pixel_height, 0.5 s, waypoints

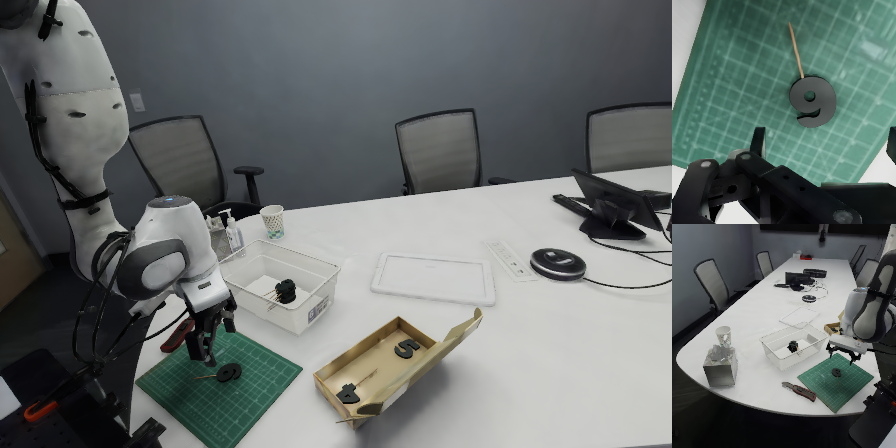R -294 547 531, 0 100 0, 17 0 98, 88. Camera 631, -4 46 89, 100 9 0

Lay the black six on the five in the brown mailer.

R224349078500502499500
